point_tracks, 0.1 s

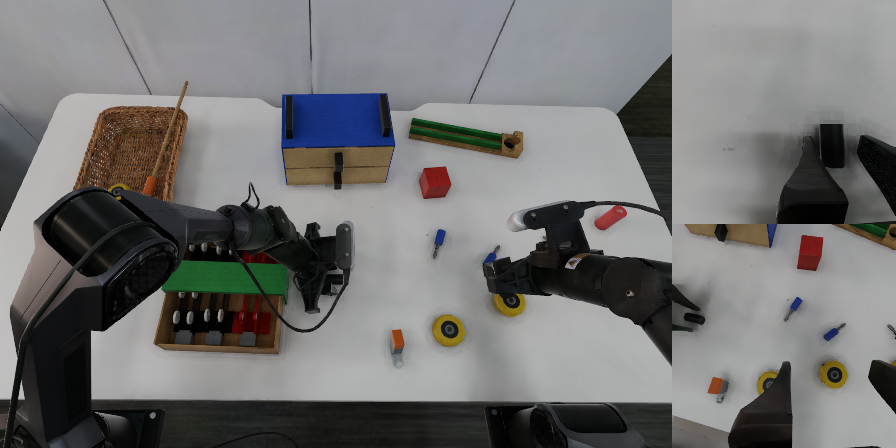R 271 61 602, -16 0 99, 96 -22 16, 75. L -10 104 753, 42 42 80, 2 88 -48, 43. Camera 733, 3 -47 -88
0: (573.7, 274.3, 0.484)
1: (485.8, 271.6, 0.594)
2: (541.5, 256.8, 0.610)
10: (299.3, 256.1, 0.657)
11: (330.9, 294.7, 0.738)
12: (330.5, 263.3, 0.768)

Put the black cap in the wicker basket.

0: (573.7, 274.4, 0.484)
1: (485.8, 271.7, 0.595)
2: (541.5, 256.8, 0.610)
10: (301.9, 256.7, 0.662)
11: (333.1, 294.7, 0.743)
12: (332.7, 264.1, 0.772)
